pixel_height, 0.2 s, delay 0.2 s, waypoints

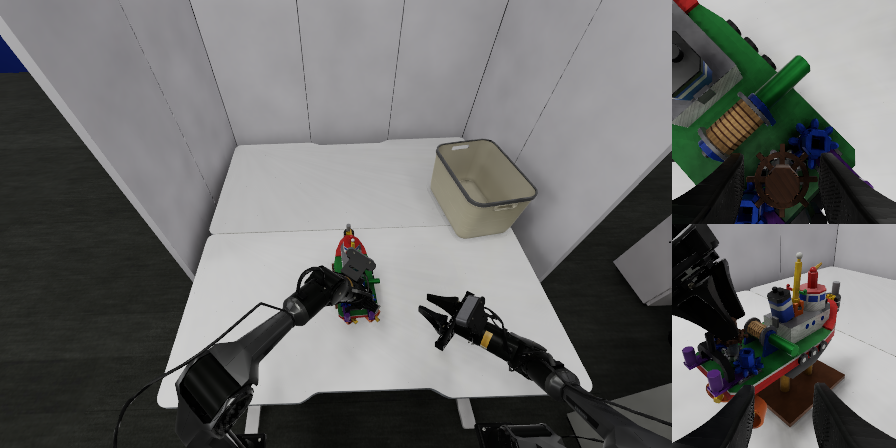R 208 698 327, -75 22 63, 65 2 76, 35. L 41 727 381, 32 86 38, 77 0 -64, 43. Camera 929, -2 76 65, 100 3 0

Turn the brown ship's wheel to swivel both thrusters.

R428305231500500499501 L358292199499501500501
